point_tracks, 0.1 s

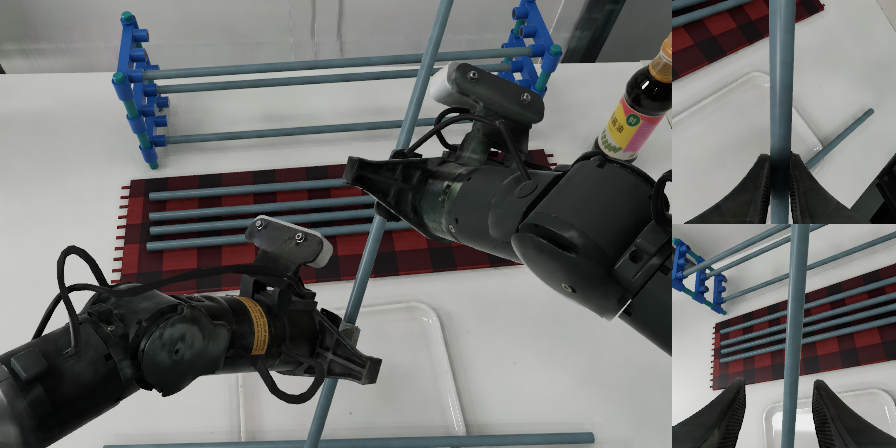R 60 -30 515, -34 -15 93, 89 25 37, 42. L 4 104 557, 57 15 81, 77 24 -59, 12. Camera 717, 1 -54 -84
0: (482.7, 205.7, 0.404)
1: (373.4, 179.5, 0.504)
2: (433.4, 198.7, 0.527)
10: (254.6, 334.1, 0.460)
11: (354.0, 339.9, 0.548)
12: (327.8, 328.2, 0.567)

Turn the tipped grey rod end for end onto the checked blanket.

0: (490.0, 203.1, 0.404)
1: (380.9, 176.5, 0.505)
2: (441.2, 196.9, 0.527)
10: (252.9, 333.9, 0.461)
11: (347.8, 335.7, 0.552)
12: (331.4, 328.5, 0.564)
